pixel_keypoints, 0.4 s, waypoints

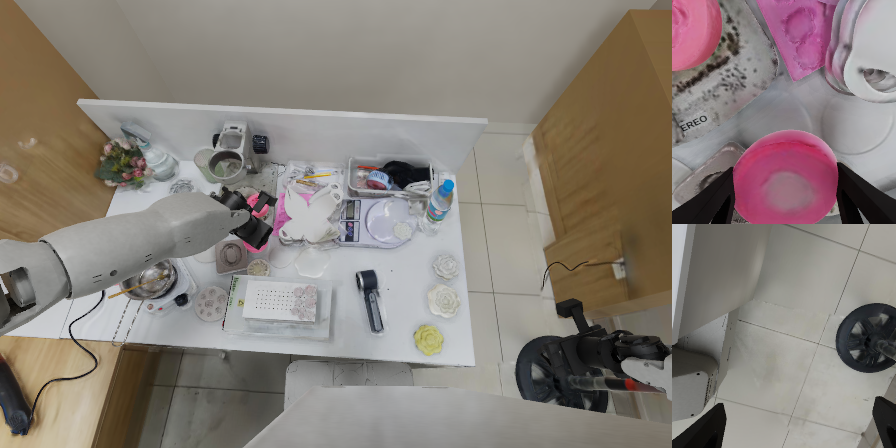R 508 280 754, -4 26 97, 96 -26 11, 89. L -221 33 914, 4 32 95, 84 50 -20, 58. Base. Head 0 66. Camera 936, 1 -40 -92

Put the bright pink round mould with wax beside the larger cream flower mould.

R765693500700695499744672501 L403489471423516480411505471 B500500500 E500500
